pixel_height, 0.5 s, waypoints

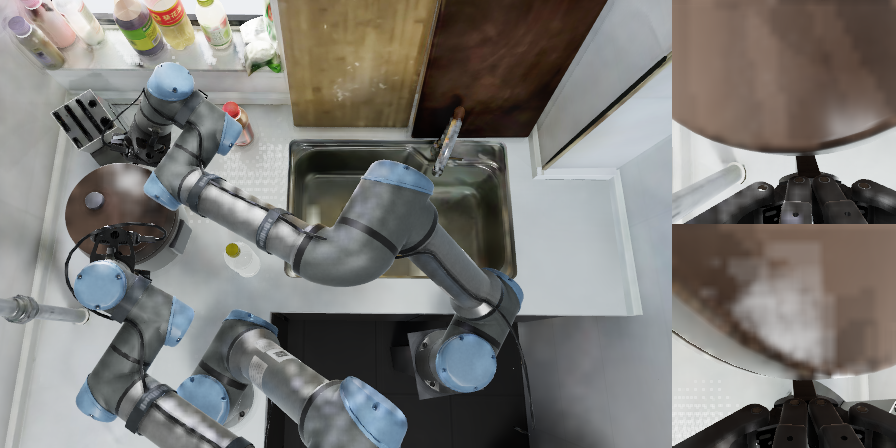R -468 1055 422, -54 82 -21, -84 -54 5, 0. L -468 1049 161, -31 93 21, 95 32 1, 0. Camera 1256, 0 97 25, 100 0 0

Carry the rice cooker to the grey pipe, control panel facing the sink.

R123173189499491501501 L118280197501492501501
